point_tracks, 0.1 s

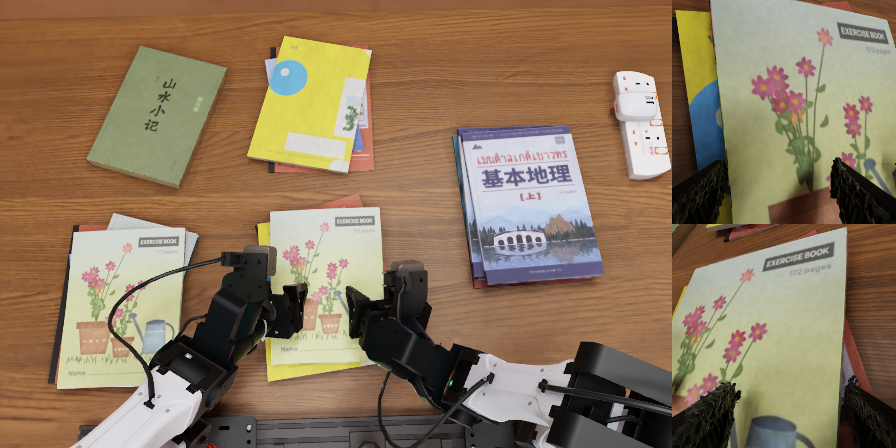R 52 105 871, -39 -49 78, 91 -7 41, 58. L -80 100 868, 38 -32 87, 92 0 -40, 58. Camera 897, 0 -32 -95
0: (407.3, 343.5, 0.777)
1: (346.7, 295.3, 0.855)
2: (391.5, 289.4, 0.887)
10: (243.1, 326.6, 0.763)
11: (306.5, 290.3, 0.852)
12: (262.0, 288.1, 0.883)

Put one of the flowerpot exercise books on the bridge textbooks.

0: (399.2, 342.3, 0.758)
1: (332.5, 295.6, 0.829)
2: (376.5, 288.3, 0.867)
10: (248.1, 323.8, 0.743)
11: (321.1, 291.6, 0.820)
12: (278.2, 286.0, 0.860)
